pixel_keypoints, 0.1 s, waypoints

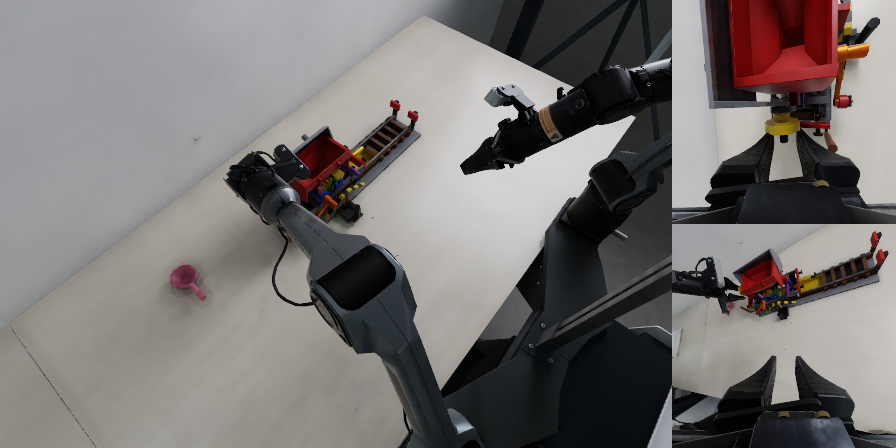R 241 -105 724, -62 33 71, 66 -28 70, 25. L -130 -36 832, -1 15 99, 70 70 -10, 30. Camera 797, 0 -52 -85

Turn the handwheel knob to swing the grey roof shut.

R701361499629415497641407502 L427453499445486499426458499
